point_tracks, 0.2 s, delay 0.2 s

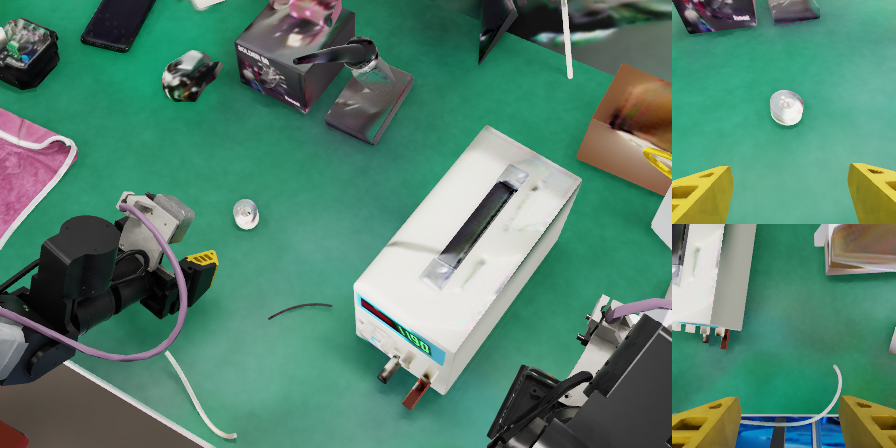R 182 155 639, 24 4 97, 87 43 -24, 52. L -176 23 979, 55 -37 75, 78 55 -29, 60. Camera 947, 0 -48 -88
0: (577.1, 460.4, 0.523)
1: (527.5, 401.8, 0.648)
2: (615.4, 447.3, 0.631)
10: (111.1, 286.7, 0.889)
11: (212.0, 262.8, 0.967)
12: (162.8, 224.8, 0.991)

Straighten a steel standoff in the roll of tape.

done
